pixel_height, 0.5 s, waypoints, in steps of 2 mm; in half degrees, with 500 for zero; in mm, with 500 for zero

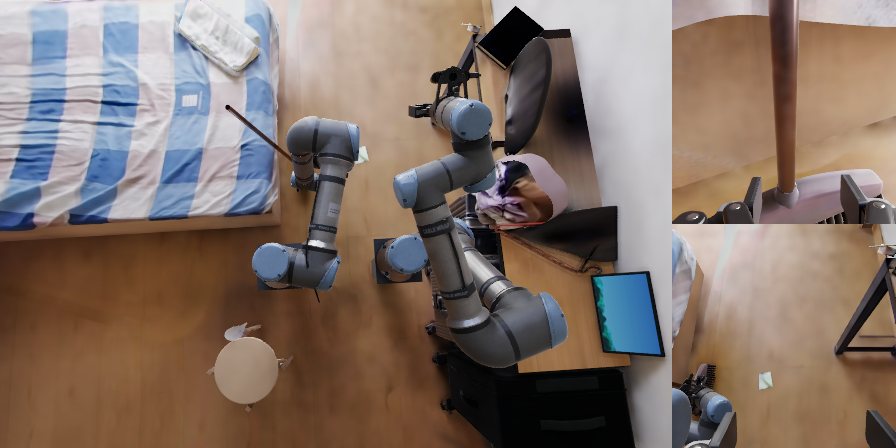R 260 1027 498, -3 86 51, 100 0 6, 88. L -163 1801 619, -66 69 29, 31 -10 94, 57. Camera 2006, 0 99 17, 100 0 0

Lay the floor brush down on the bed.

L297160094501500503499
